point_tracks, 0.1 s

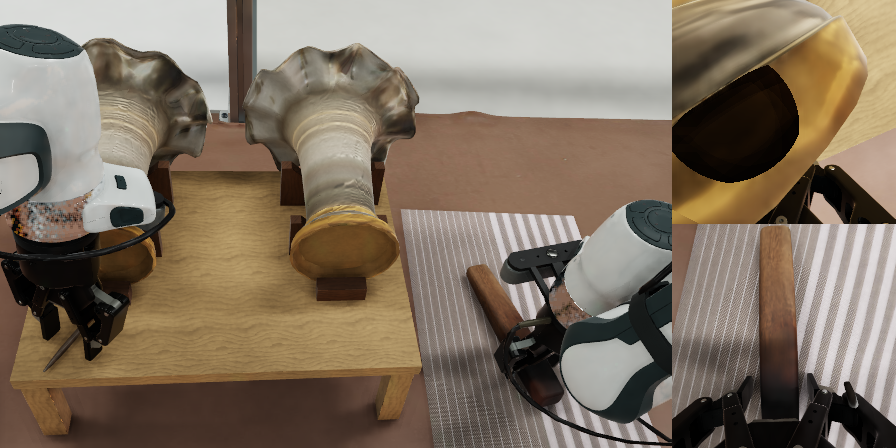R 268 196 934, -13 55 82, 95 -16 26, 67. L -291 127 743, -16 77 62, 90 37 -22, 54. Camera 812, 9 -67 -74
0: (565.0, 328.3, 0.835)
1: (501.6, 372.3, 0.923)
2: (556.5, 358.8, 0.945)
10: (61.4, 260.0, 0.668)
11: (99.7, 353.5, 0.735)
12: (44.9, 326.3, 0.752)

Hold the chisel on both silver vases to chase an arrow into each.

0: (565.0, 328.4, 0.835)
1: (514.5, 369.1, 0.928)
2: (544.1, 361.8, 0.940)
10: (61.4, 259.9, 0.668)
11: (84.4, 345.9, 0.740)
12: (59.7, 333.6, 0.747)
